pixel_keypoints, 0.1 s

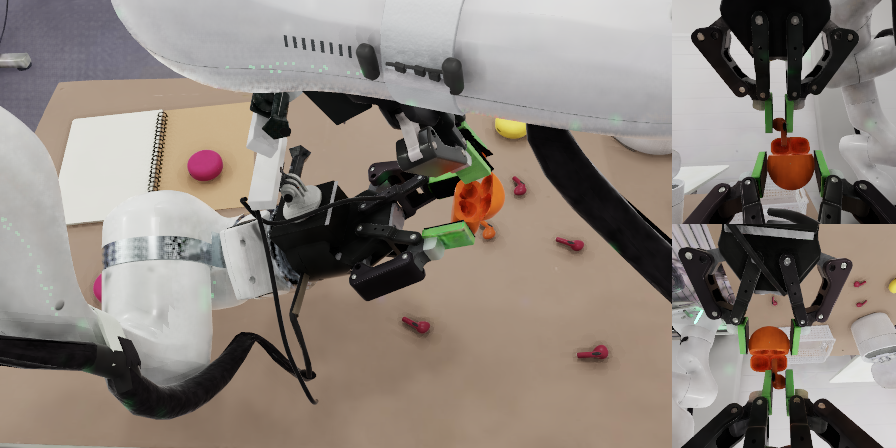R 106 -52 535, 61 52 60, 6 -79 62, 16. L 107 -14 566, 84 -20 -50, -17 78 -60, 49. Camera 694, -8 -62 -78

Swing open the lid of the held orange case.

R547262509633424517632396499 L506517500625495522627455479
